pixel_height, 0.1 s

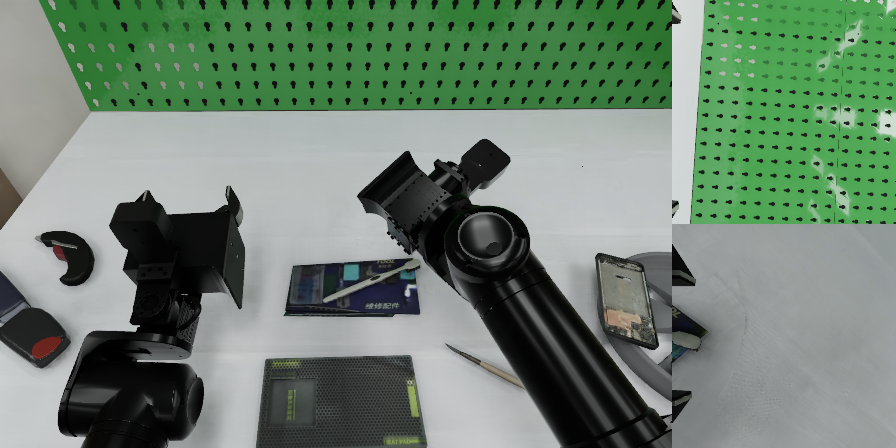R 150 484 448, 20 86 47, 65 24 -72, 75. L -205 383 458, -4 -16 99, 100 -4 4, 108. Camera 580, 0 71 71, 100 -1 0

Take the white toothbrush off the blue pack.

R416241090488509509499
